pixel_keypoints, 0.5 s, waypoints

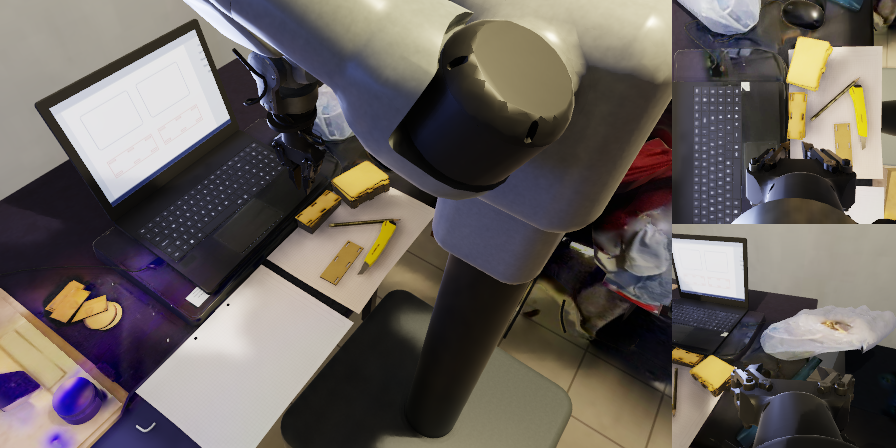R 215 -308 1041, -74 15 65, 40 -69 60, 89. L -61 -67 910, 2 58 81, 81 46 -35, 21. Camera 763, 0 -66 -75

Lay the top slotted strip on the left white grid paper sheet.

L462393542473472531460458531
